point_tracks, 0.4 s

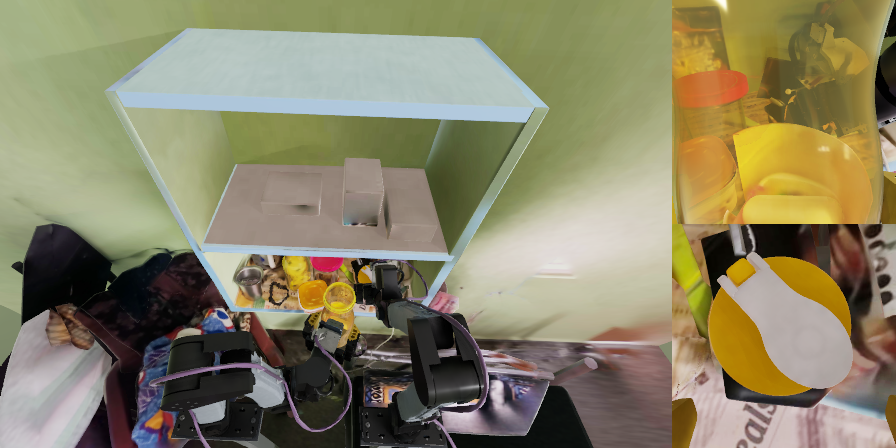R 126 210 933, -8 -1 100, 100 -5 8, 92. L 1 262 766, 35 -63 69, 93 29 -20, 88. Camera 886, 3 -67 -74
0: (383.5, 298.2, 0.813)
1: (357.5, 289.4, 0.929)
2: (391.4, 287.0, 0.938)
10: (318.8, 365.5, 0.683)
11: (355.2, 329.2, 0.755)
12: (317.7, 314.7, 0.777)

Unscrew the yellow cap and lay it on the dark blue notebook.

0: (392.0, 318.7, 0.758)
1: (362.6, 301.7, 0.871)
2: (398.7, 298.8, 0.881)
10: (318.8, 365.5, 0.683)
11: (350.8, 327.5, 0.757)
12: (321.9, 316.3, 0.774)
